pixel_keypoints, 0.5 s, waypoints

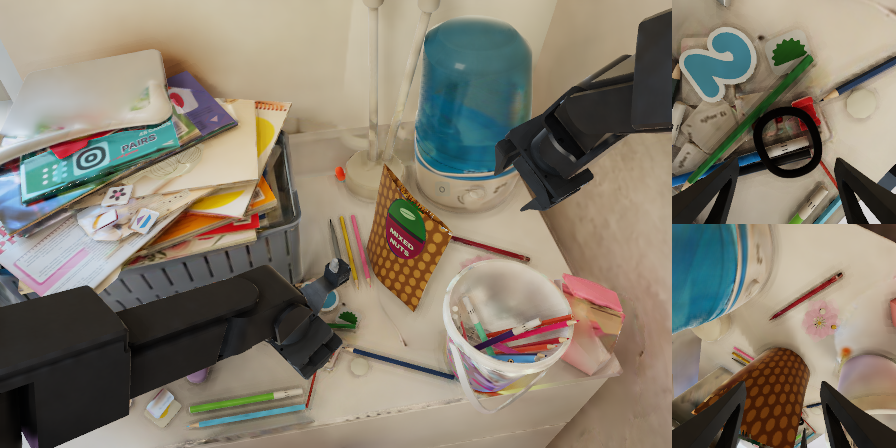R 242 -50 769, -22 39 89, 53 82 -23, 57. L -46 166 795, 17 47 87, 70 56 -45, 75. Camera 765, 0 -63 -78

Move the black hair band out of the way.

R729377500660410501696482500 L448639511492711511450650508
